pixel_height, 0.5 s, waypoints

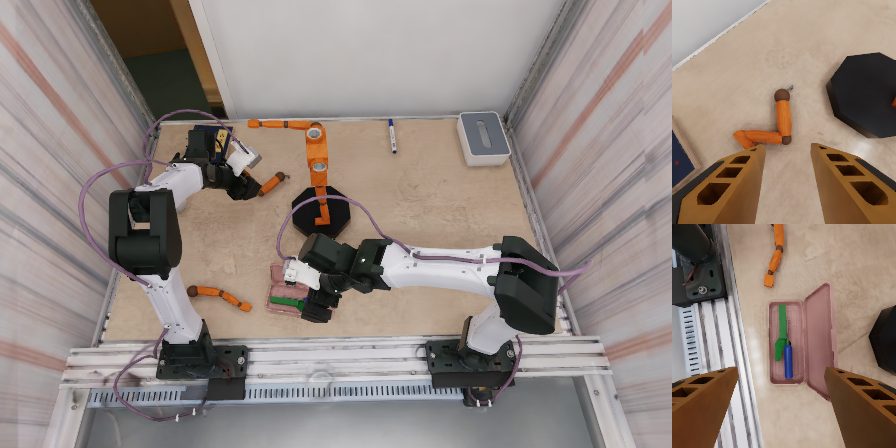R -55 821 297, -49 87 9, 19 0 98, 85. L -230 854 621, 49 75 45, 69 -2 -73, 44. Camera 939, 0 87 50, 100 0 0

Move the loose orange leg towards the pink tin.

R312291119500501500500 L256179070497494506501
